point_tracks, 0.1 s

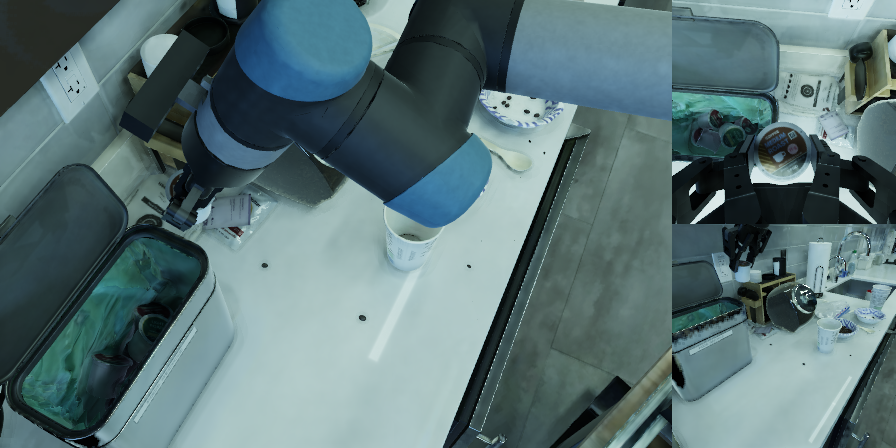R -146 -35 624, -45 28 85, 37 -81 46, 46. Camera 834, 0 -52 -85
0: (228.1, 142.8, 0.522)
1: (175.7, 215.7, 0.609)
2: (206.9, 164.2, 0.639)

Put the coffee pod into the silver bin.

0: (131.8, 245.8, 0.497)
1: (97.9, 286.6, 0.591)
2: (113.0, 263.7, 0.603)
